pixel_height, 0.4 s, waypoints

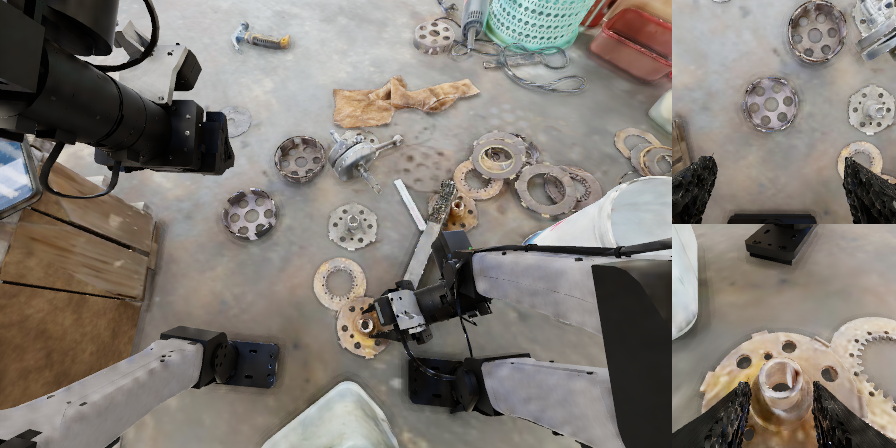R 48 530 24, -85 48 -23, -27 -1 96, 40. L -188 287 215, 5 93 36, 100 -2 -8, 82. Camera 554, -3 92 38, 100 3 0

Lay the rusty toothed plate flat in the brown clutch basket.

R371324022497501503491 L198157267500500500499
